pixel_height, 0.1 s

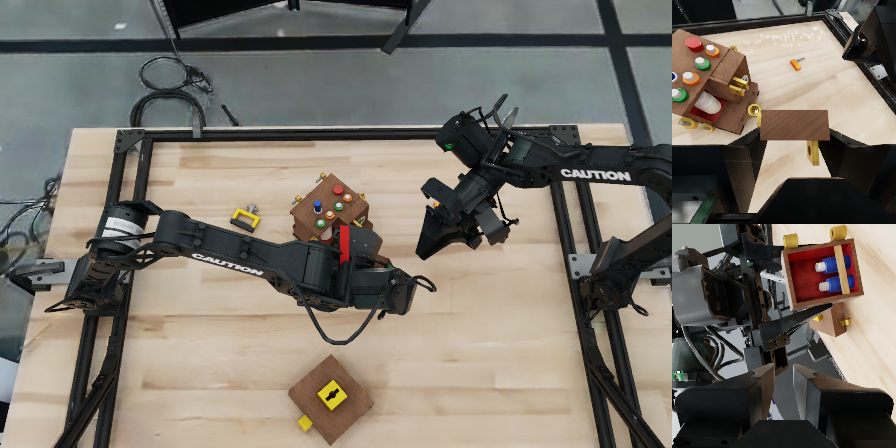R 132 826 333, -65 29 -70, 41 91 0, 14. L 55 896 327, 41 78 47, 88 -19 -44, 52. Camera 1022, -1 91 42, 100 1 0

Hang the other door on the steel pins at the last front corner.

R424251196500500500501 L367268121498492505459
